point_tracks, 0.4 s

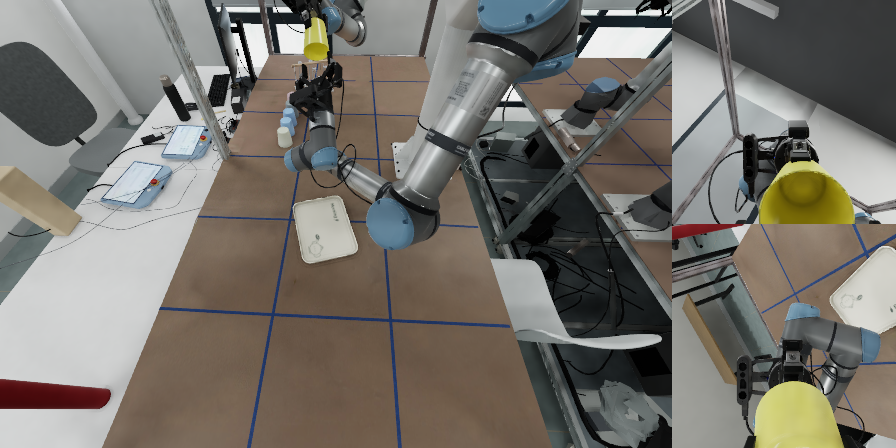R -64 -567 782, 9 99 -5, 49 0 87, 64. L -57 -486 775, -8 -100 5, 87 -10 -49, 87. Camera 914, -1 -58 -82
0: (311.1, -5.2, 0.788)
1: (306.1, 23.7, 0.745)
2: (322.1, 41.8, 0.819)
10: (319.6, 98.4, 0.769)
11: (332.1, 51.3, 0.749)
12: (301.9, 66.0, 0.802)

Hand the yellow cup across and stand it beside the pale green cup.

0: (310.6, -6.6, 0.786)
1: (309.5, 26.9, 0.761)
2: (318.0, 36.5, 0.800)
10: (319.4, 99.2, 0.768)
11: (331.8, 52.1, 0.749)
12: (301.4, 67.1, 0.802)
